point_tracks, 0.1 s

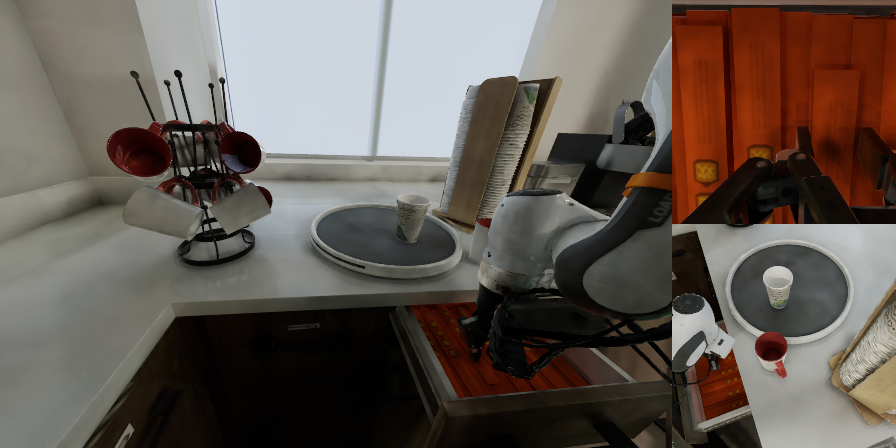R 311 274 461, -2 95 33, -100 1 -9, 36. Camera 326, 3 -91 -41
0: (498.1, 307.4, 0.422)
1: (495.6, 353.3, 0.464)
2: (470.9, 355.0, 0.459)

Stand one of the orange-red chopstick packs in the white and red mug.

0: (494.8, 310.5, 0.431)
1: (492.5, 355.7, 0.472)
2: (468.3, 357.2, 0.467)
